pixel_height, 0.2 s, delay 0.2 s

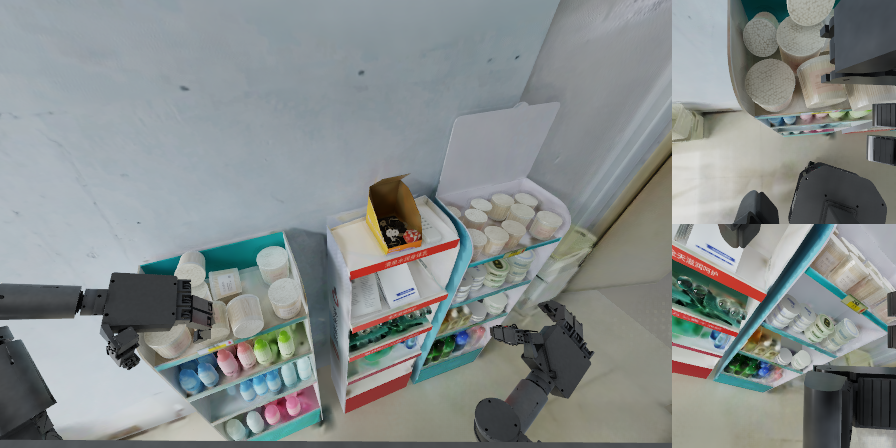R 457 669 365, -16 67 72, -98 -5 -17, 124, tips -60 -28 152, -103 -169 146, -79 -190 142, -6 -90 64. L -345 558 283, -38 91 -18, 59 39 71, 95, tips -59 62 141, -80 167 130, -59 195 128, -11 105 32. Base. Camera 778, 0 66 75, 100 0 0

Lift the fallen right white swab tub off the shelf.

R522330109i500500500 L163340220500500500503t500500500m500500500r500500500 B520500486
